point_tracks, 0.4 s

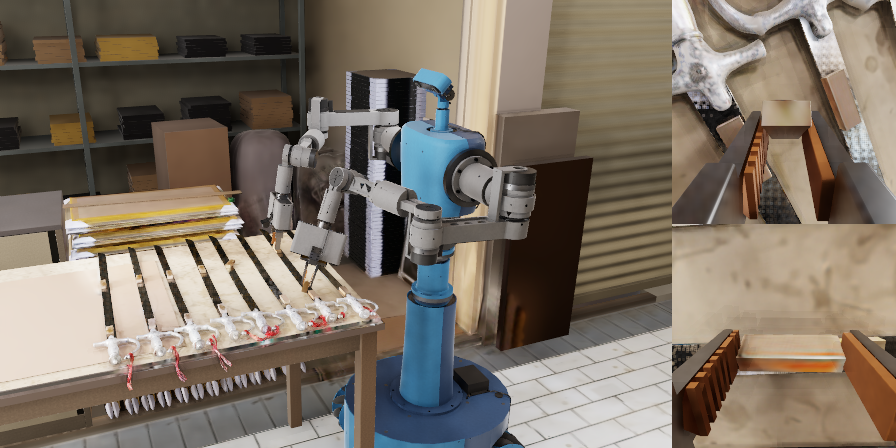R -192 60 2063, -15 95 28, -30 -31 90, 45. L -77 154 1744, -29 96 5, -96 -29 0, 15. Camera 806, 0 -94 -34
0: (280.5, 207.0, 2.029)
1: (278.1, 246.3, 2.034)
2: (273.7, 239.4, 2.092)
10: (320.2, 238.7, 1.739)
11: (301.2, 279.2, 1.744)
12: (313.7, 282.9, 1.745)

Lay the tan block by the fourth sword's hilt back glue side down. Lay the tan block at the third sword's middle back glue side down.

0: (281.2, 209.2, 2.029)
1: (273.1, 247.7, 2.029)
2: (268.9, 241.2, 2.083)
10: (313.5, 241.5, 1.715)
11: (293.2, 280.9, 1.733)
12: (304.4, 284.5, 1.736)
